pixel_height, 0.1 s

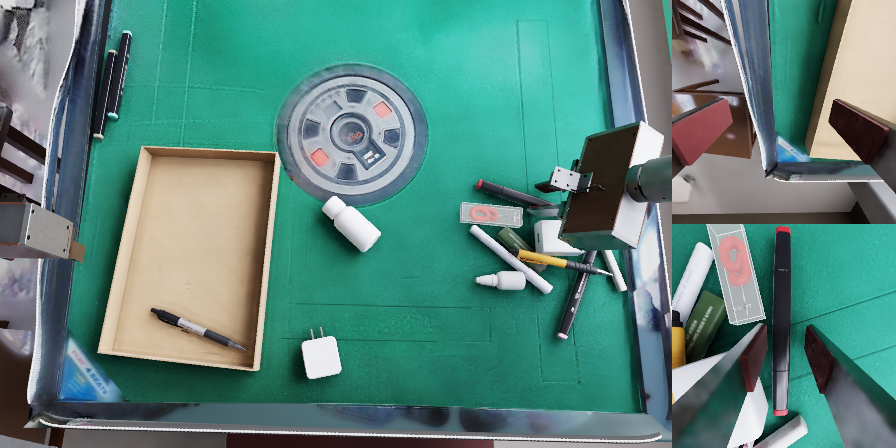R 286 745 218, -39 91 15, 35 0 94, 31. L -395 653 125, -1 100 0, 100 1 -3, 84. Camera 763, -2 97 24, 100 2 0

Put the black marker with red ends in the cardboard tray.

R542199017500500500469 L042251111500500500500
